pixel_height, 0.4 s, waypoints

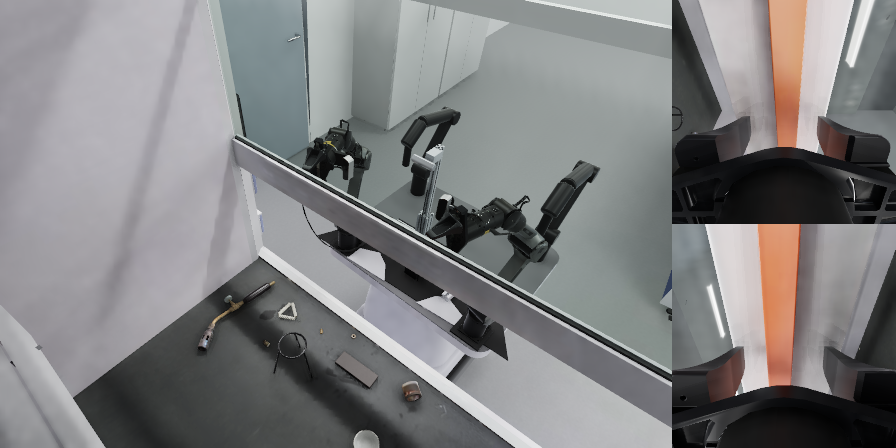R -74 663 874, -38 1 -92, 0 100 1, 70. L 212 662 624, -87 1 -49, -2 -100 0, 70. Camera 1155, 0 69 73, 100 0 0

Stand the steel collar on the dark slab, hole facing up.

R308178496498501500501 L432246495499498501501
